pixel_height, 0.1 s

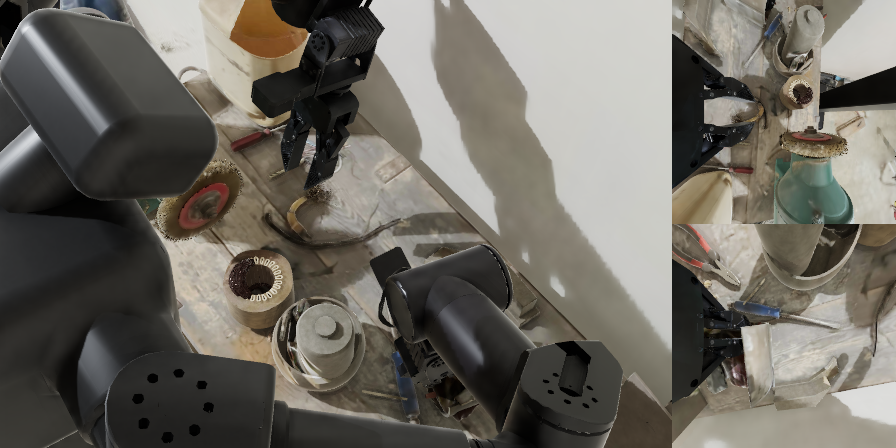R 153 1151 428, 22 97 11, 90 -25 36, 12. L -50 1049 706, -25 94 -23, -65 2 76, 39. Camera 1200, 0 86 51, 100 0 0

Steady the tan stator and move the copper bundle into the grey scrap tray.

R453370049500500499488 L302173151500500500501
